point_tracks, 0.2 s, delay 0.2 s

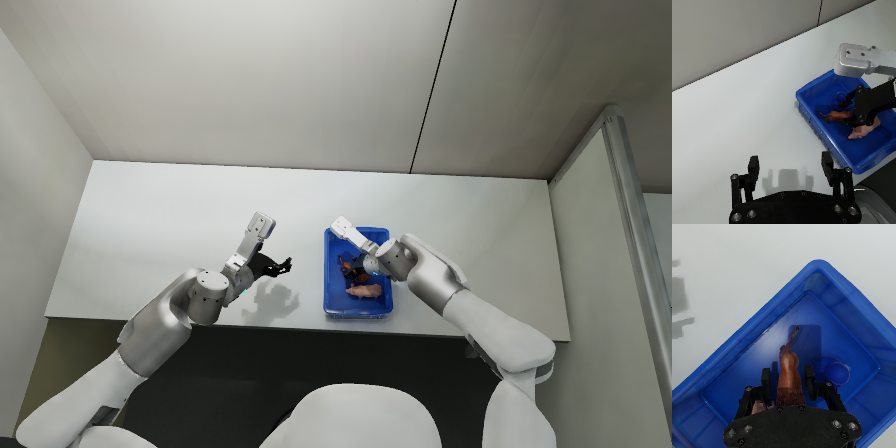R 43 113 1310, -36 13 92, 65 -68 35, 37. L -146 71 1122, 35 -26 90, 87 44 -21, 70. Camera 1297, 1 -45 -89
0: (371.5, 264.0, 1.199)
1: (345.4, 273.9, 1.300)
2: (358.9, 258.8, 1.319)
10: (245.4, 273.4, 1.014)
11: (289.0, 264.1, 1.113)
12: (255.8, 246.4, 1.131)

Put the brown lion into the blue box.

0: (381.0, 255.8, 1.123)
1: (352.4, 266.5, 1.224)
2: (366.6, 250.7, 1.243)
10: (245.5, 273.6, 1.014)
11: (289.3, 264.3, 1.113)
12: (255.6, 246.4, 1.131)
